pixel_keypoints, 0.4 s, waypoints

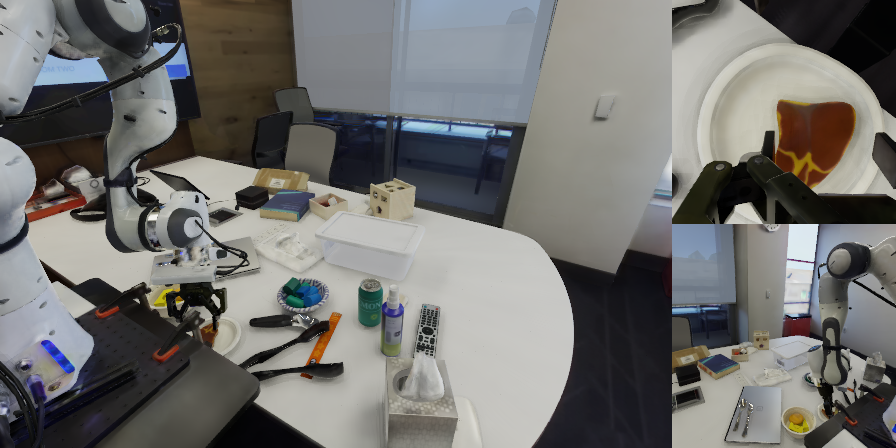R -345 267 829, 5 99 10, -100 5 -7, 74. Camera 649, -2 -89 -46

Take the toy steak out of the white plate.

R363601504388667504347671505
